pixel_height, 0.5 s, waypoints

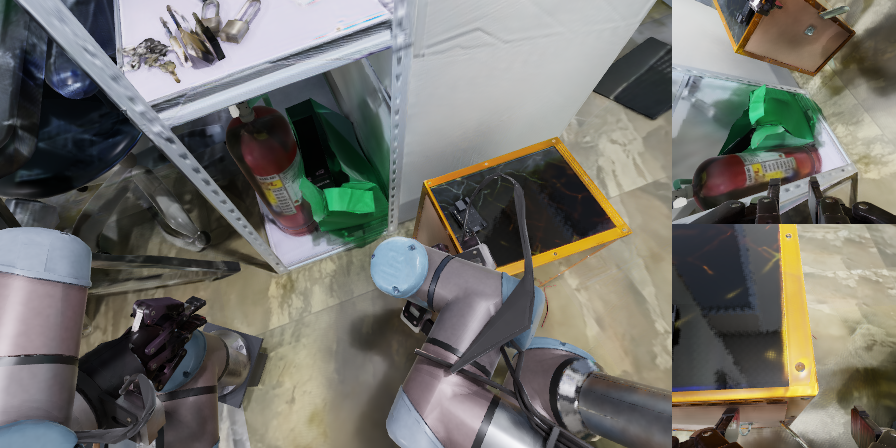R 167 687 168, 46 88 12, 25 0 -97, 88. L -270 474 89, 26 71 66, -21 71 -68, 26. Camera 1061, -12 90 42, 99 13 0

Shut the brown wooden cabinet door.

R465287378500501500500 L195313587500500500499
